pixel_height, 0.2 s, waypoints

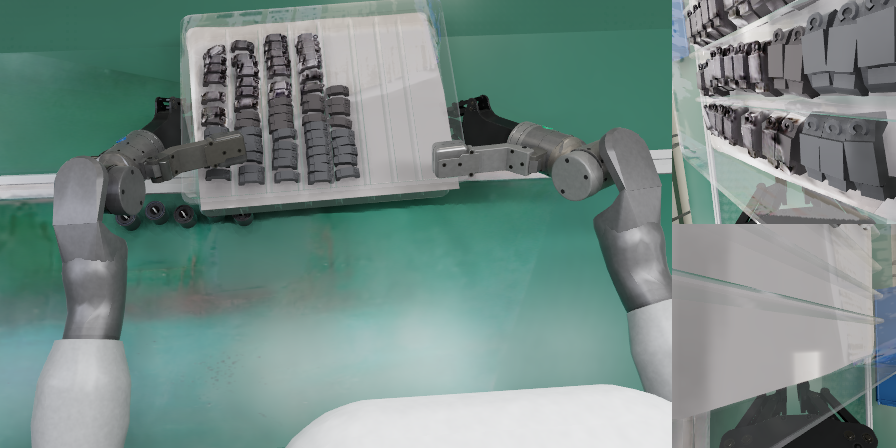R 174 799 436, -53 60 61, -8 -75 66, 11. L -227 800 442, 19 64 74, 7 75 -66, 14. Camera 890, 0 95 31, 100 0 0

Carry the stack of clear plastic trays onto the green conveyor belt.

R438096108503496505502 L218089100502509496499
